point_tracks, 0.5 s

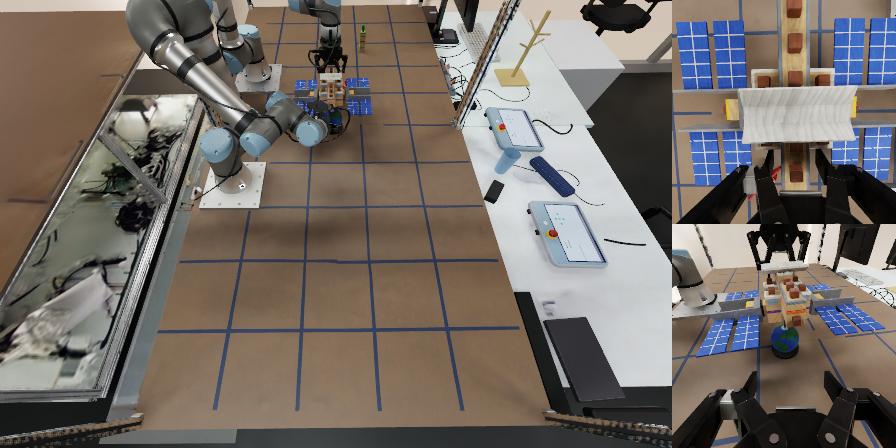R -44 -398 1154, 13 -41 90, 99 14 -8, 86. L -21 -638 1249, 0 55 83, -100 0 0, 55. Camera 991, -1 -49 -87
0: (319.9, 128.8, 1.046)
1: (312.4, 124.3, 1.159)
2: (338.1, 127.1, 1.150)
10: (330.9, 49.3, 1.149)
11: (322.6, 78.4, 1.249)
12: (339.8, 78.5, 1.249)

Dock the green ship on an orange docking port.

0: (319.9, 128.8, 1.046)
1: (312.5, 124.3, 1.159)
2: (338.2, 127.1, 1.150)
10: (330.8, 31.0, 1.113)
11: (322.3, 62.5, 1.213)
12: (340.0, 62.5, 1.213)
